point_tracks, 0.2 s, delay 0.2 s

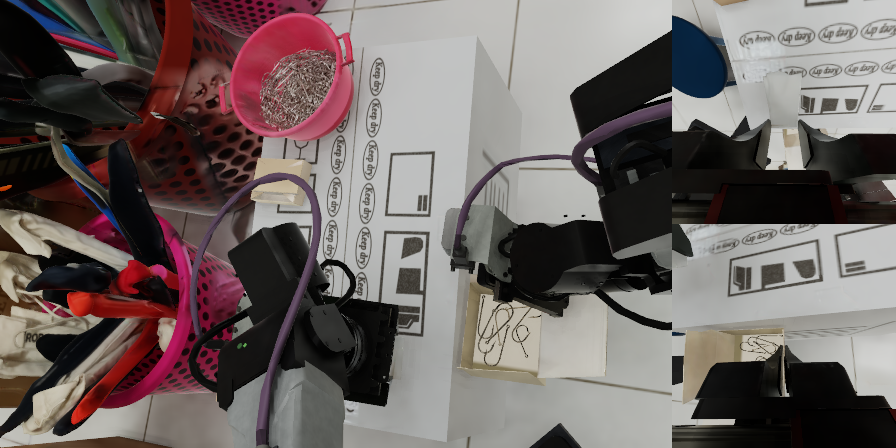R 185 70 735, -52 16 84, 19 -93 30, 2. L 48 136 681, 14 21 97, 16 -97 18, 42. Camera 697, -46 -21 -86
0: (591.2, 276.6, 0.634)
1: (499.3, 295.9, 0.731)
2: (501.6, 277.2, 0.738)
10: (372.5, 352.6, 0.565)
11: (386.3, 324.9, 0.687)
12: (377.9, 384.6, 0.675)

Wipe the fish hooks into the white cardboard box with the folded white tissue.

0: (632.1, 254.8, 0.580)
1: (526.7, 275.5, 0.678)
2: (528.5, 256.7, 0.683)
10: (365.3, 359.6, 0.574)
11: (386.6, 351.4, 0.690)
12: (384.0, 370.6, 0.686)
